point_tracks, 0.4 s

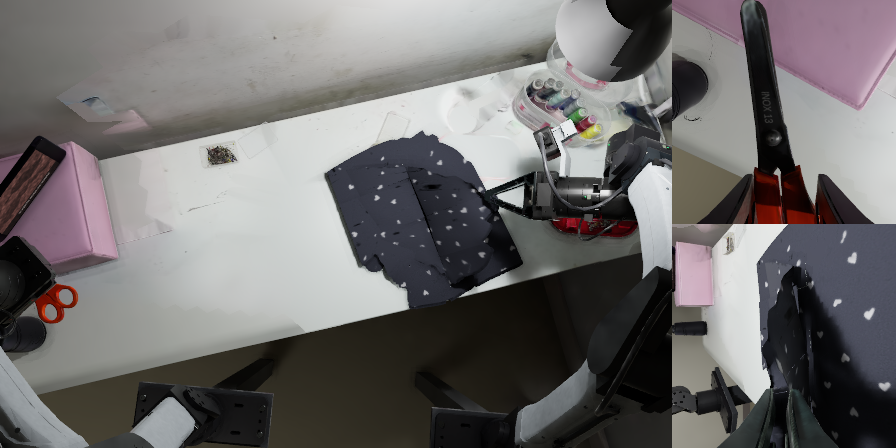R 235 -42 827, -87 -6 50, 50 2 87, 9. L -388 78 725, -6 9 99, 73 -68 11, 31. Camera 910, 0 -15 -99
0: (584.2, 198.0, 0.767)
1: (493.2, 194.7, 0.815)
2: (498.1, 195.9, 0.839)
10: (-16.7, 285.8, 0.605)
11: (51.0, 270.5, 0.727)
12: (19.8, 297.8, 0.722)

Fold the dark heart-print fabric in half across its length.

0: (581.3, 205.7, 0.803)
1: (495.1, 192.5, 0.839)
2: (496.5, 194.5, 0.858)
10: (-16.7, 285.8, 0.605)
11: (49.3, 272.1, 0.727)
12: (21.6, 296.4, 0.722)
